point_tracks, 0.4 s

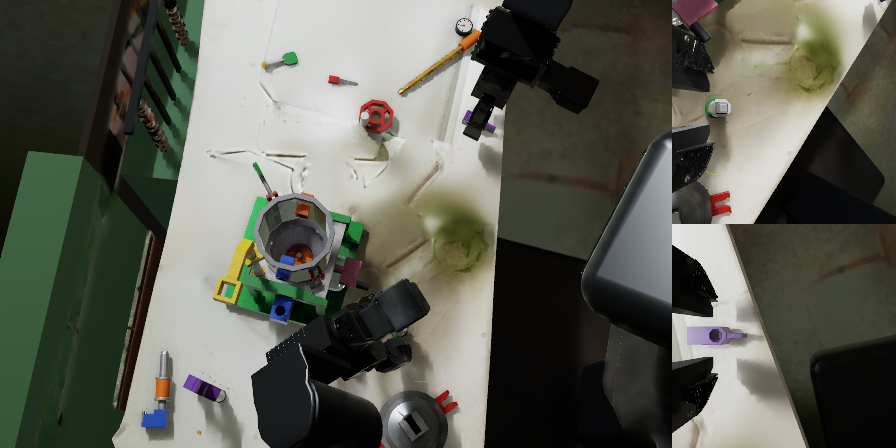R 240 -177 1176, -1 30 95, -46 85 -27, 37. L 78 150 1015, 44 2 90, 49 83 -25, 30. Camera 1105, 0 -30 -96
0: (496.9, 81.9, 1.061)
1: (487.7, 103.3, 1.184)
2: (473.6, 131.3, 1.168)
10: (356.2, 339.7, 0.908)
11: (399.6, 344.5, 1.009)
12: (381.7, 313.8, 1.022)

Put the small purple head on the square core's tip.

0: (495.2, 87.3, 1.076)
1: (486.6, 108.9, 1.198)
2: (473.6, 134.6, 1.184)
10: (356.1, 339.6, 0.908)
11: (399.7, 344.7, 1.009)
12: (381.5, 313.6, 1.022)
